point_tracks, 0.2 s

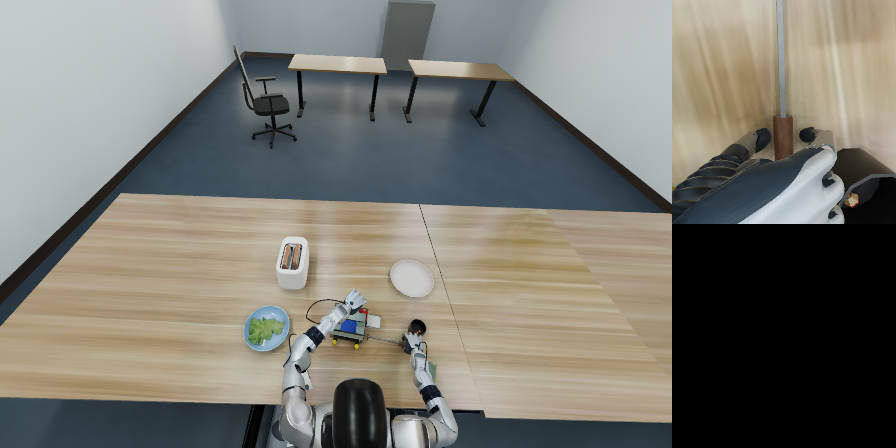R 290 512 1082, -23 56 79, 21 -77 61, 26, tips 6 78 134, 7 118 135, -5 80 89, -20 82 88, -33 86 82. L 94 343 1057, 15 53 84, 69 -66 29, 28, tips -4 78 132, -6 121 132, 7 81 87, 20 83 85, 34 87 79. Camera 1147, 3 -68 -74
0: (417.4, 338.1, 0.986)
1: (403.6, 349.7, 1.068)
2: (404.1, 338.3, 1.095)
3: (0.006, 0.078, 0.134)
4: (0.007, 0.118, 0.135)
5: (-0.005, 0.080, 0.089)
6: (-0.020, 0.082, 0.088)
7: (-0.033, 0.086, 0.082)
10: (356.2, 297.9, 0.957)
11: (362.4, 301.8, 1.064)
12: (354.7, 310.5, 1.050)
13: (-0.004, 0.078, 0.132)
14: (-0.006, 0.121, 0.132)
15: (0.007, 0.081, 0.087)
16: (0.020, 0.083, 0.085)
17: (0.034, 0.087, 0.079)

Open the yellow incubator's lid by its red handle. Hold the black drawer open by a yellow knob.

0: (417.5, 337.5, 0.980)
1: (403.7, 350.1, 1.059)
2: (404.3, 337.6, 1.090)
3: (0.006, 0.079, 0.134)
10: (353.2, 299.5, 0.933)
11: (361.6, 304.6, 1.036)
12: (352.2, 314.7, 1.020)
13: (-0.005, 0.078, 0.132)
14: (-0.006, 0.122, 0.132)
